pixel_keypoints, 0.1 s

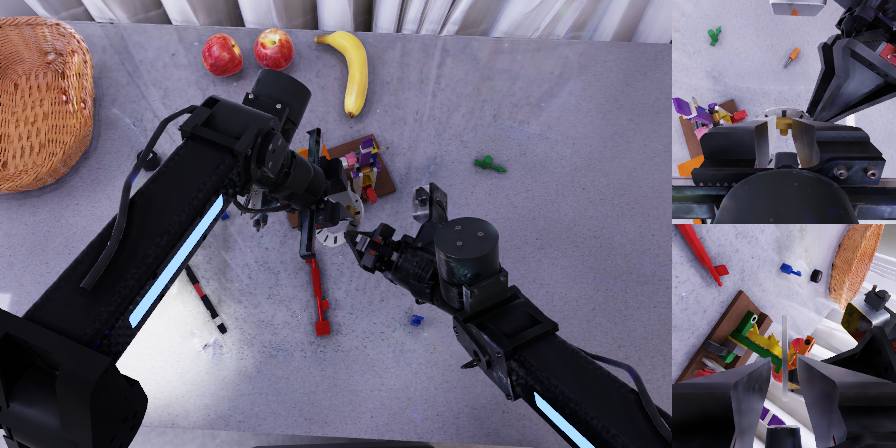R 28 21 623, -66 -34 67, -59 -32 -74, 20. L 17 -18 627, 59 31 75, -5 93 -35, 16. Camera 766, 0 -34 -94

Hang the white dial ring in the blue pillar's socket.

R587577505523528502509517507 L454429500512491504513470495
